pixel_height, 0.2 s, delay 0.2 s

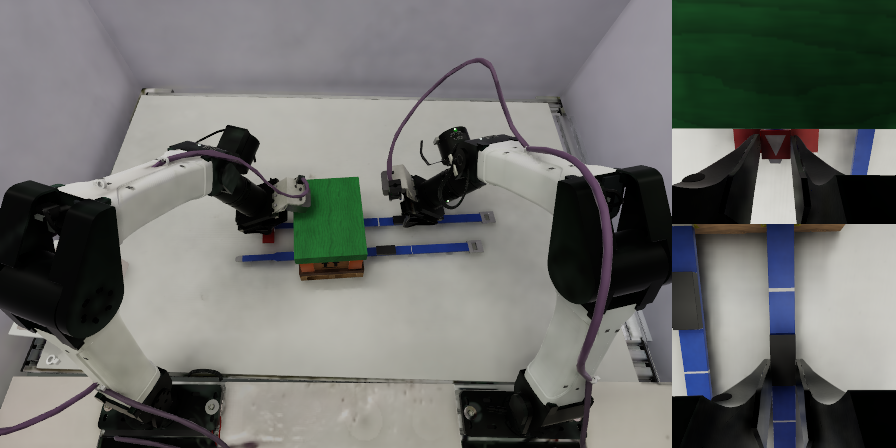R 148 678 359, -63 77 -3, -7 -2 100, 19. L -148 669 340, 45 89 5, 7 3 -100, 23. Camera 706, -1 89 45, 100 1 0

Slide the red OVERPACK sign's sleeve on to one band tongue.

R406217030501500500495 L269224036500500500489
